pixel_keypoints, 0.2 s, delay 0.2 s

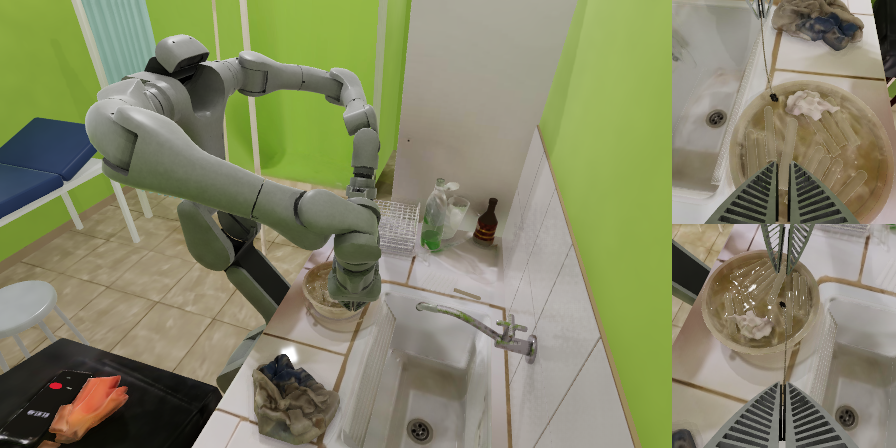R 38 184 853, 2 53 85, 100 3 -4, 2. L 46 113 1037, -11 99 3, -98 -12 16, 10. Camera 777, 0 -83 -56

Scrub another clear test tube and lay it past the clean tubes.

R518591500513621500520622500 L523478497514541496522543498
